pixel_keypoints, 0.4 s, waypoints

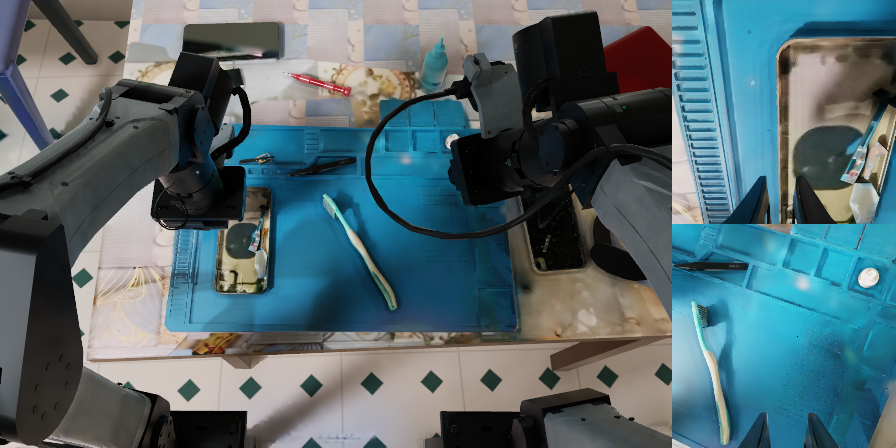R 141 -57 622, -28 2 96, 93 -24 28, 19. L -155 -4 721, 0 37 93, 100 0 0, 15. Camera 717, 0 -37 -93

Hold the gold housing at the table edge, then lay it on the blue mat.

R693401500610429499644416501 L295431337349458376315458376
